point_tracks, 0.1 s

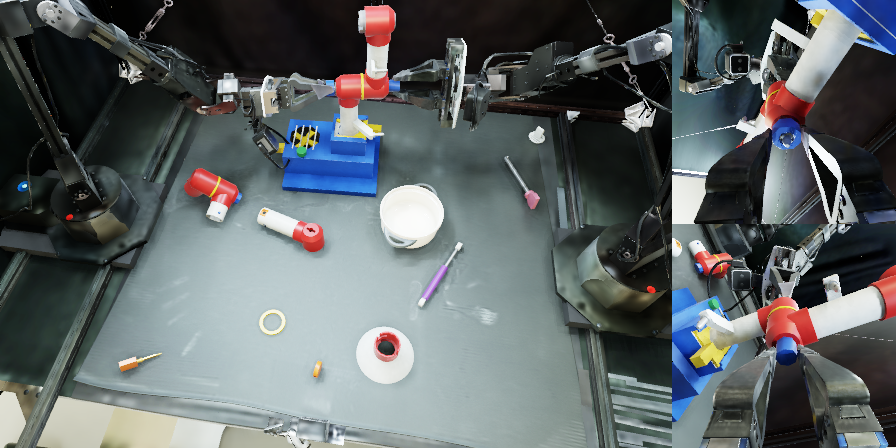R 111 -246 832, -100 2 0, -2 -78 -62, 19. L -17 -241 834, 100 -4 -2, 0 -44 90, 25. Camera 777, -2 -54 -84
0: (466.3, 83.8, 0.832)
1: (397.8, 95.7, 0.844)
2: (399.2, 74.5, 0.820)
10: (259.0, 91.8, 0.836)
11: (326.5, 86.4, 0.854)
12: (326.1, 90.9, 0.814)

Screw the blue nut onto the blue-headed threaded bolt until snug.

0: (466.9, 82.8, 0.833)
1: (398.9, 89.7, 0.839)
2: (399.6, 78.7, 0.827)
10: (258.9, 91.7, 0.836)
11: (326.4, 85.6, 0.861)
12: (325.9, 91.6, 0.807)
